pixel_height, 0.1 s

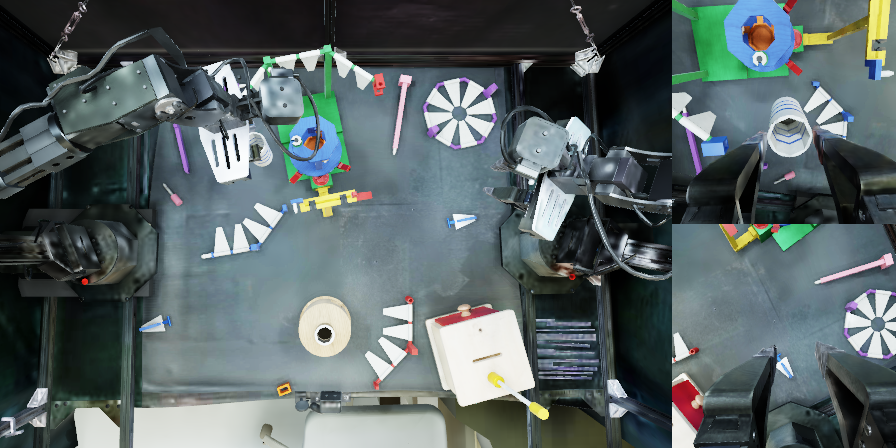R 245 556 117, -48 85 21, 39 -1 92, 30. L -116 581 177, 25 97 5, 19 0 -98, 36. Camera 857, 2 100 9, 100 -2 0

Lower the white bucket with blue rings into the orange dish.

R494179301500500500500 L267133274501498498464
